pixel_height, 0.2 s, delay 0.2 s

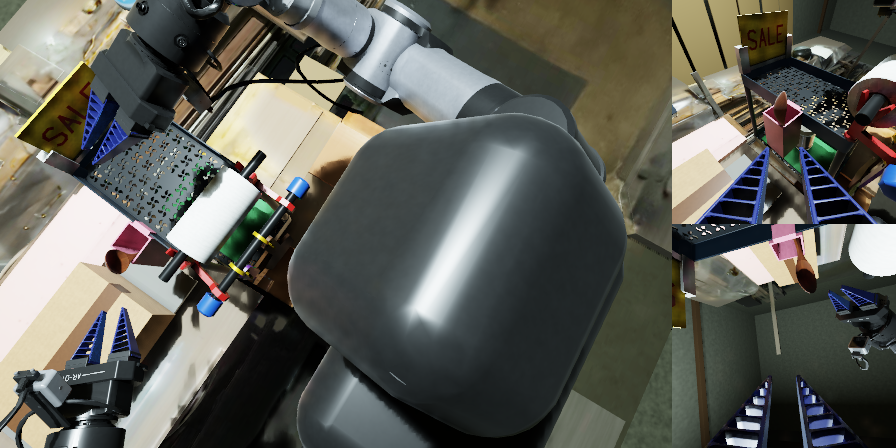R -304 471 182, -64 47 -61, 64 -11 -76, 27. L -339 610 -26, -12 33 94, 98 -10 16, 31. Camera 950, 0 98 18, 100 0 0

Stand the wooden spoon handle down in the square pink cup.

done
